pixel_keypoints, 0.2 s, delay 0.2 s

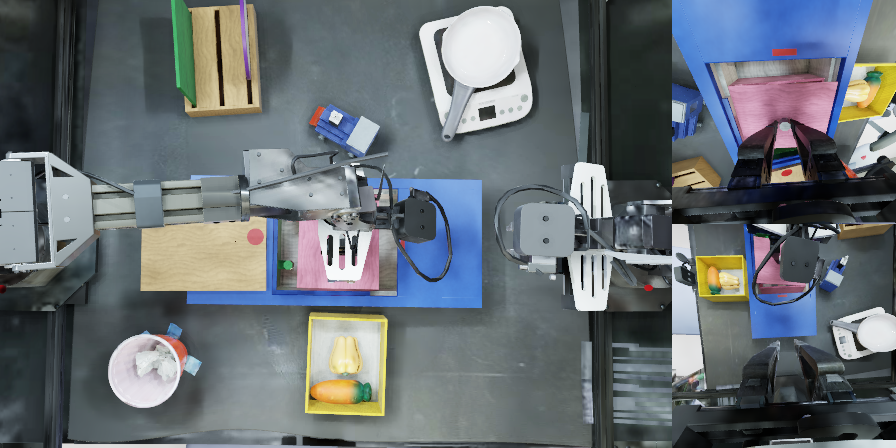R 215 19 628, -47 5 88, 3 -100 8, 21. L 4 20 750, 2 24 97, -2 97 -24, 15. Camera 848, 1 -6 -100

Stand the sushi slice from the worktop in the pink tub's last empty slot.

R766520506676547507676501506 L500486522500527521500507516
